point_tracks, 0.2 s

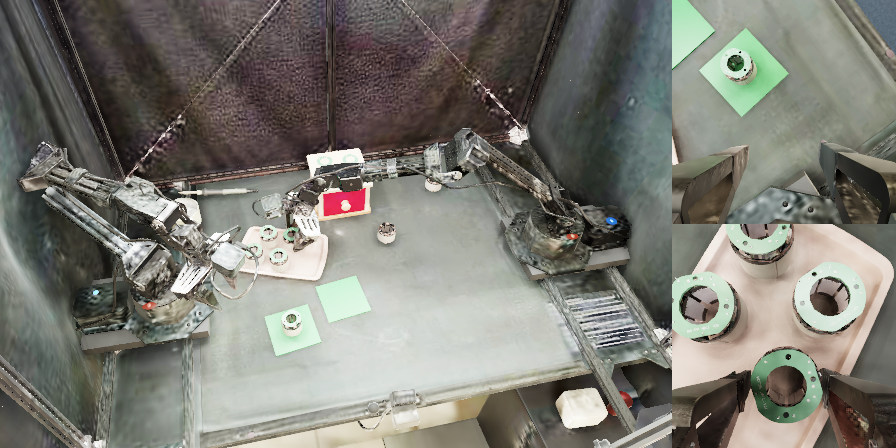R -110 41 1315, -38 71 60, -33 -71 63, 52. L -222 145 1033, 35 72 60, -40 69 -60, 52. Camera 1040, 0 -66 -75
0: (309.1, 206.0, 1.244)
1: (296.9, 250.5, 1.293)
2: (289.2, 230.2, 1.338)
10: (194.9, 255.1, 0.961)
11: (215.9, 310.2, 1.011)
12: (234.9, 282.4, 1.054)

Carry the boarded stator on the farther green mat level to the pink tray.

0: (305.9, 195.4, 1.216)
1: (293.1, 241.2, 1.265)
2: (285.3, 220.4, 1.311)
10: (194.9, 255.2, 0.961)
11: (215.7, 310.5, 1.011)
12: (235.0, 282.4, 1.055)
